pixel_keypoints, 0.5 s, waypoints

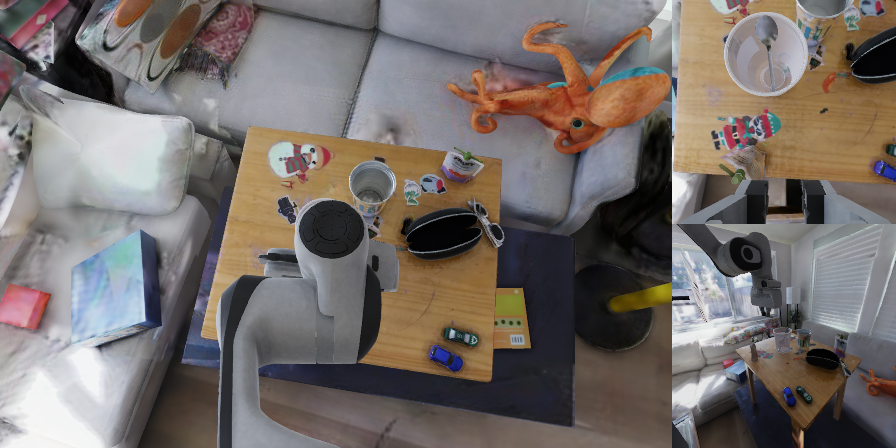R -7 90 777, -1 30 95, 100 10 -2, 20. Camera 1028, 0 -31 -95

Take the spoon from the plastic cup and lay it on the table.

R487456650476490629500493629
